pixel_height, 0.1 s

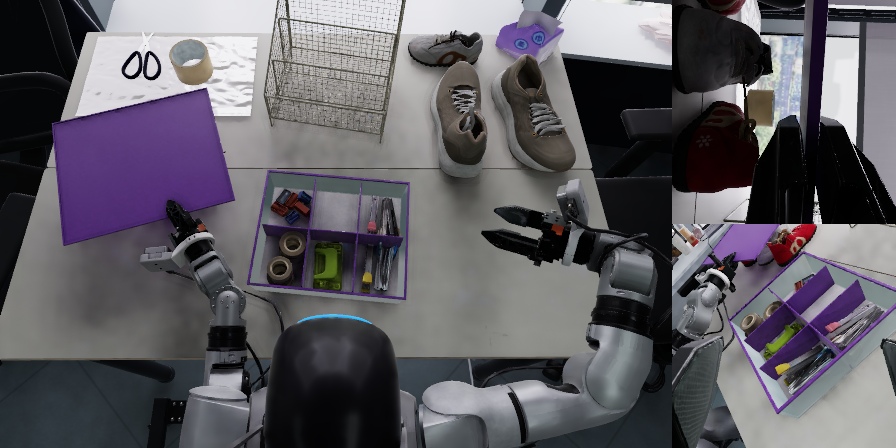R 250 621 285, -86 27 42, 50 53 68, 77. L -289 744 372, -56 6 83, -4 -100 4, 4. Camera 851, 1 91 41, 100 -1 0

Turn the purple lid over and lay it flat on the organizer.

R496223230500500500501 L172204114503500503496
